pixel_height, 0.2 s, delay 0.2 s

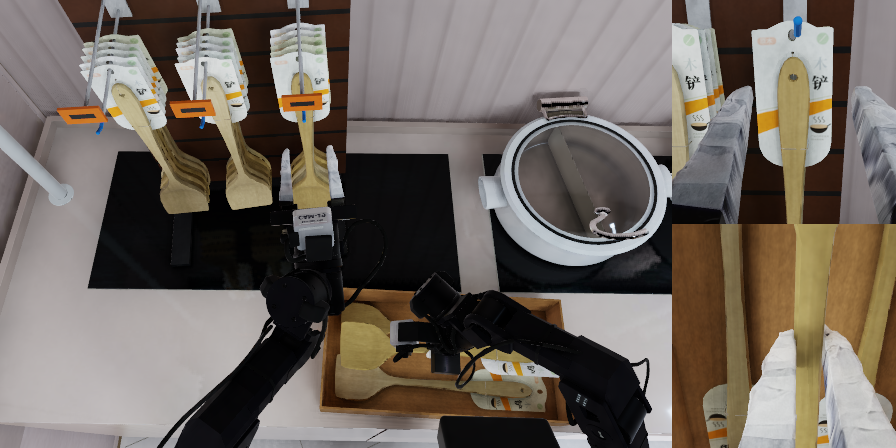R 170 950 182, -21 98 0, 5 1 100, 15. L -36 550 346, -9 -41 91, 99 1 10, 49. Camera 1042, 0 91 42, 100 0 0

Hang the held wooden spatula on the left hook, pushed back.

R431344128502501502485 L307171500498501499501
